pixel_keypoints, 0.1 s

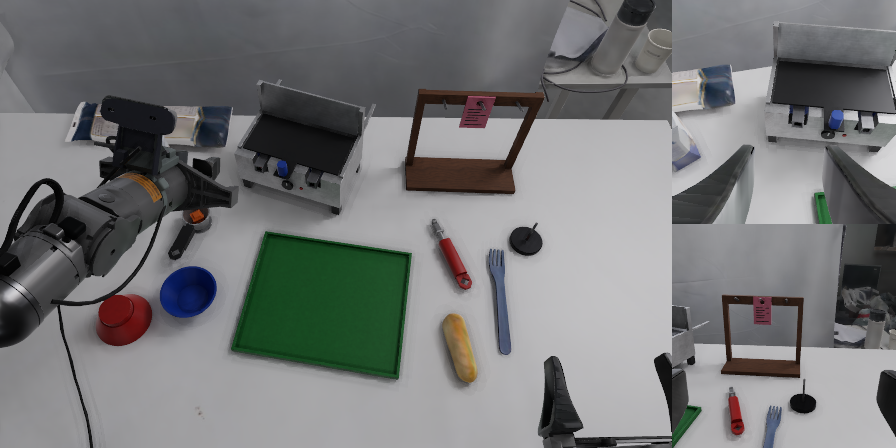R 274 145 503, -3 -84 55, 100 -3 1, 105. L -173 -76 629, 21 -39 90, 96 23 -13, 35. Camera 722, 0 -54 -84

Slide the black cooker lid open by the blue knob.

L369435600429412587395398588
